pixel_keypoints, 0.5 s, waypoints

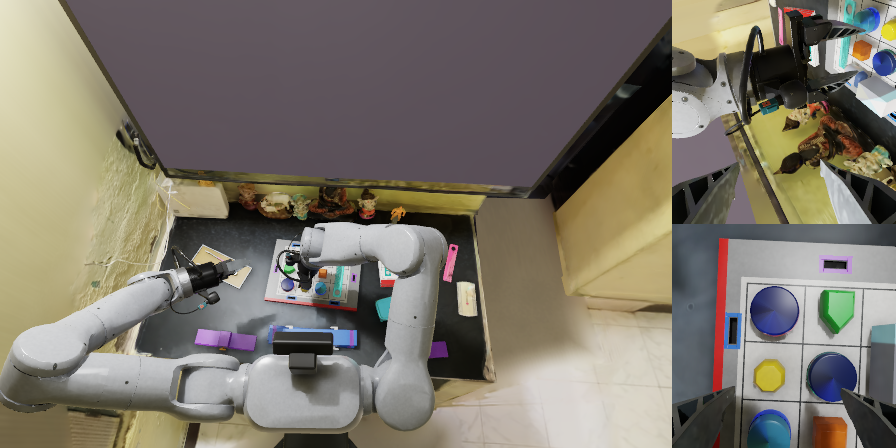R -101 163 1262, -23 43 87, 9 -88 46, 63. L -247 103 1087, 83 -26 49, -42 28 86, 49. Camera 1285, 2 -48 -88

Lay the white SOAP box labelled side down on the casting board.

R466646440467685442469639449 L365579494406562501412551496
